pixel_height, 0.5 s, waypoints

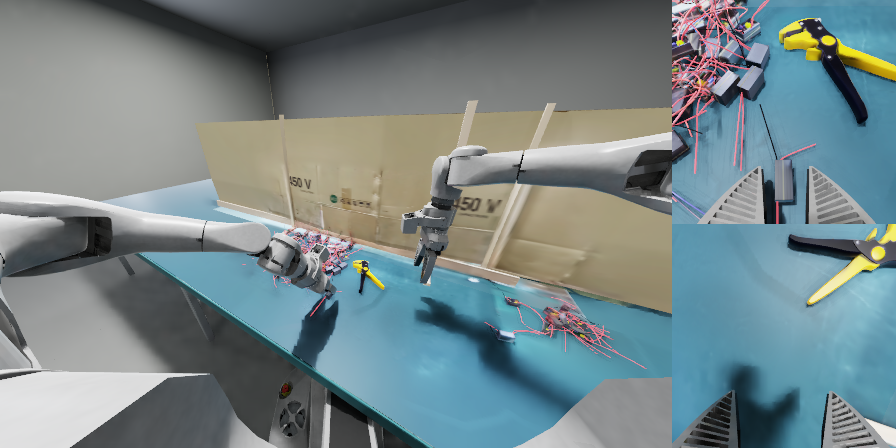R 285 430 500, -4 100 1, 13 -1 99, 75. L -30 529 517, 30 82 48, 86 -1 -51, 37. Base. Camera 573, 0 45 89, 100 0 0

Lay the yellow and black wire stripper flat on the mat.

R397262143507560519501 L306274129492503506501 B500500500
